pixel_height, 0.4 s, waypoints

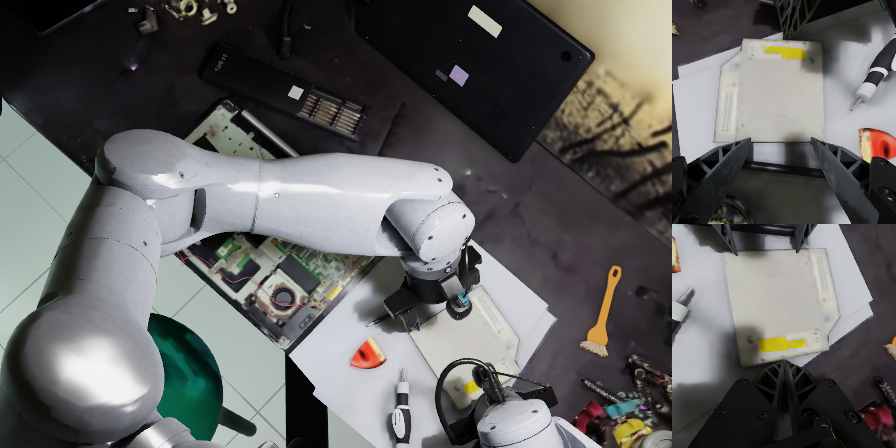R 209 1087 118, 6 94 34, 92 -18 34, 0. L 140 1087 240, 18 95 -25, -84 1 -55, 68. Camera 1102, 0 95 32, 100 0 0

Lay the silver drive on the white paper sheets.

R492400020500500500500 L435309019500500500499
